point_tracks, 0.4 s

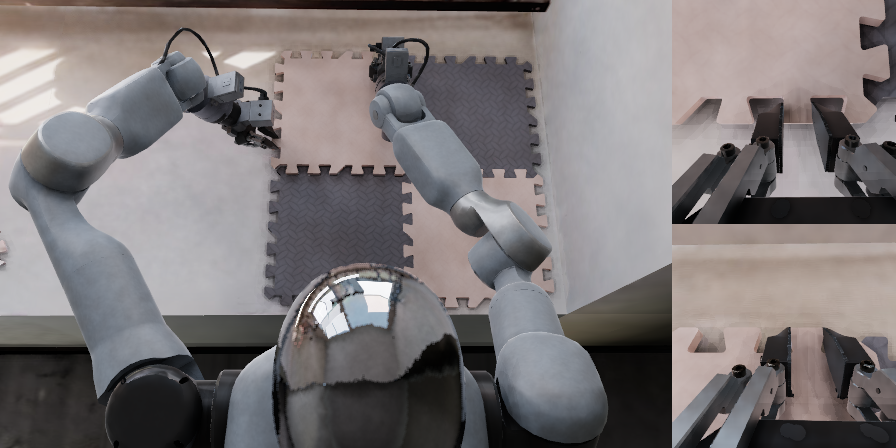R 118 -384 1412, 1 -57 82, 100 1 0, 25. L -132 -176 1338, 52 27 81, 0 95 -32, 23. Camera 1234, 0 -32 -95
0: (391.2, 74.5, 1.314)
1: (378.1, 54.7, 1.413)
2: (397.8, 55.0, 1.412)
10: (238.6, 119.4, 1.241)
11: (274.3, 151.2, 1.332)
12: (275.0, 133.1, 1.345)

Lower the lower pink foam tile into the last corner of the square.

0: (390.9, 77.4, 1.323)
1: (383.5, 57.9, 1.422)
2: (392.3, 58.0, 1.422)
10: (239.4, 121.9, 1.250)
11: (275.0, 148.5, 1.344)
12: (275.3, 140.1, 1.350)
